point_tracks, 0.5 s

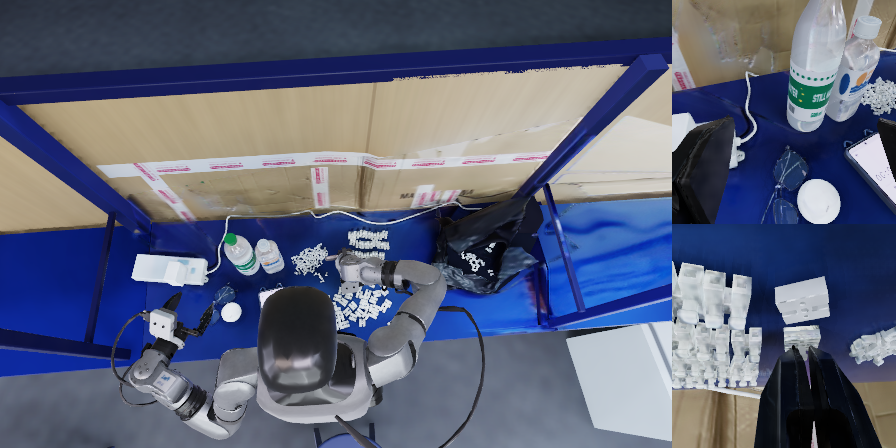R 16 91 1059, -15 -13 98, -98 14 -13, 4. L -331 182 844, 30 -72 63, 95 26 -16, 80. Camera 1026, 0 -40 -91
0: (349.0, 264.9, 0.941)
1: (345.7, 254.3, 1.060)
2: (337.5, 255.6, 1.057)
10: (163.6, 349.8, 0.769)
11: (213.7, 308.2, 0.836)
12: (175.8, 295.6, 0.852)

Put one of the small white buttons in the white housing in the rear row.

0: (349.0, 265.7, 0.941)
1: (344.5, 255.1, 1.059)
2: (337.8, 256.2, 1.057)
